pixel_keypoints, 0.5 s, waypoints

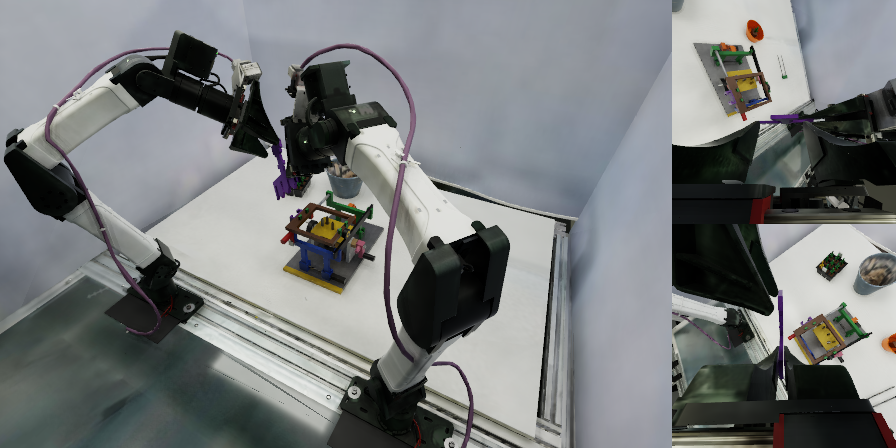R -87 -107 681, -54 -4 84, 83 -18 52, 6. L -142 -166 717, 86 28 43, 49 -17 -86, 71. Camera 692, -1 -77 -63

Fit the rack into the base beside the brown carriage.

R502445425472449454481441444 L376340458438377407432401438
